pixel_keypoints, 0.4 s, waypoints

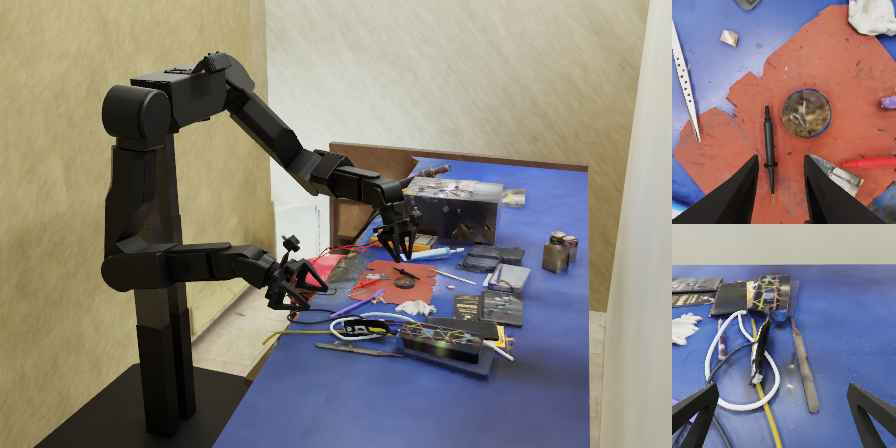R -47 157 1620, 87 44 -20, -36 30 -88, 99. L 171 85 1925, 24 97 -1, -81 20 -56, 35. Camera 799, 0 -94 -34

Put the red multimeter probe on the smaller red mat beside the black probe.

R431571501 L552479495543550496566547484
